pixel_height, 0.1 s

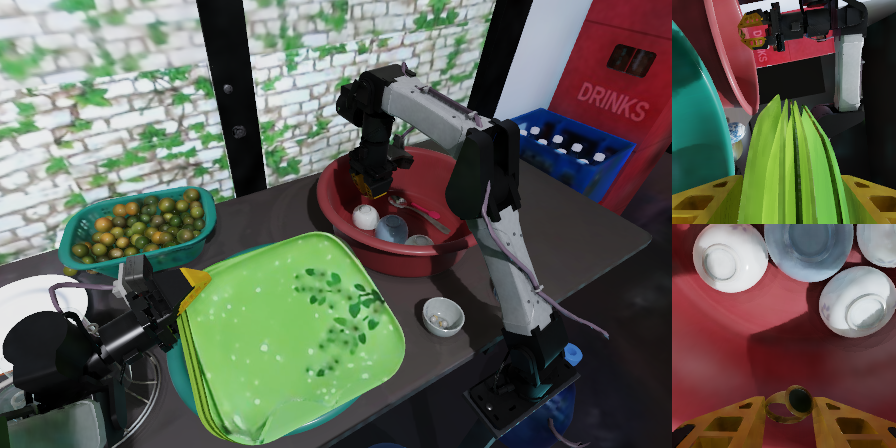R 73 478 640, -4 100 4, 57 6 -82, 23. L -187 413 319, 75 -6 66, 7 -99 -16, 47. Camera 651, 0 67 74, 100 0 0

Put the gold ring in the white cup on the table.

R380191201501498500496 L206289238500500500455
